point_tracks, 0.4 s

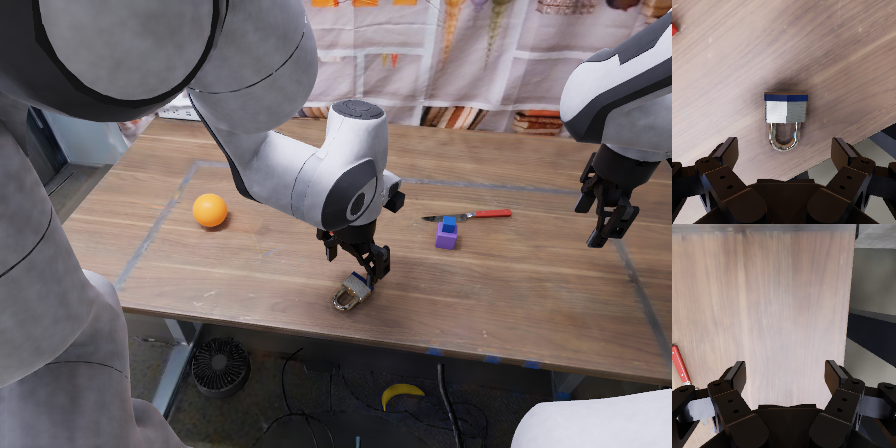R 410 0 697, 0 71 70, -14 70 -70, 72. L 28 82 789, 0 71 71, 76 46 -46, 85. Camera 703, 0 -71 -70
0: (623.6, 164.0, 0.613)
1: (581.7, 204.9, 0.729)
2: (597.1, 244.7, 0.665)
10: (353.3, 222.4, 0.705)
11: (374.0, 283.9, 0.765)
12: (329.7, 254.6, 0.813)

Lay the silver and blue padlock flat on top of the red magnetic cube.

0: (623.6, 163.8, 0.613)
1: (581.8, 204.9, 0.729)
2: (597.2, 244.5, 0.665)
10: (358.3, 234.9, 0.737)
11: (377.6, 293.2, 0.797)
12: (334.9, 264.4, 0.846)
